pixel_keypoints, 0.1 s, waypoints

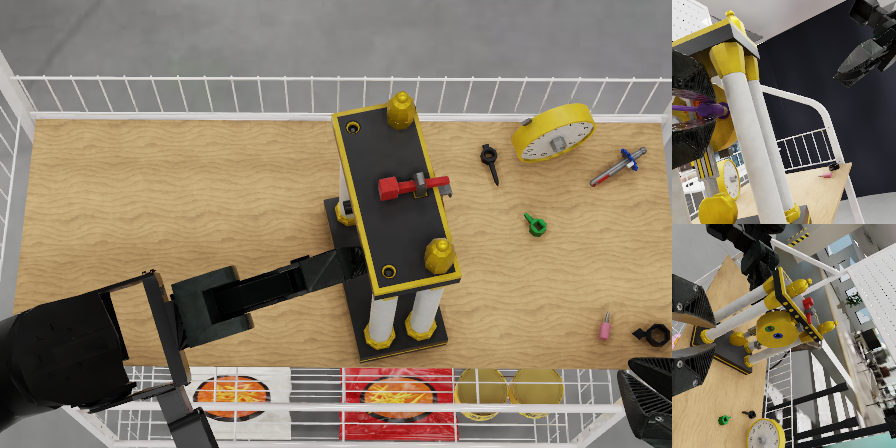R 240 123 850, -73 -48 48, 68 -45 58, 15. L 31 29 909, 95 -30 7, -5 7 100, 13. Camera 1025, 0 -35 -94

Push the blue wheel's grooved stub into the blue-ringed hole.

R898858500786750499811710502 L413612501545549494548548508
